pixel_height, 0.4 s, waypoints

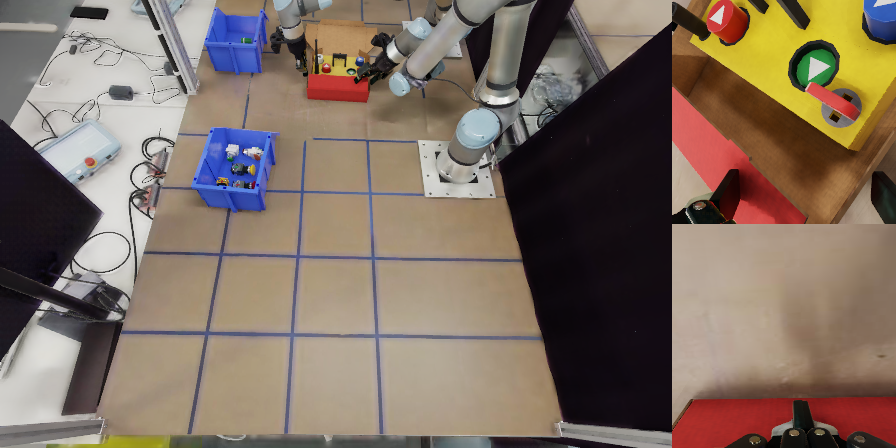R -93 972 1197, 20 98 -1, 5 0 100, 0. L 139 967 1147, -57 82 10, 74 46 49, 88. Camera 1020, 3 89 46, 100 -3 0

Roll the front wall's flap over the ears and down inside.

R305073048500500500501 L363083049497505495500
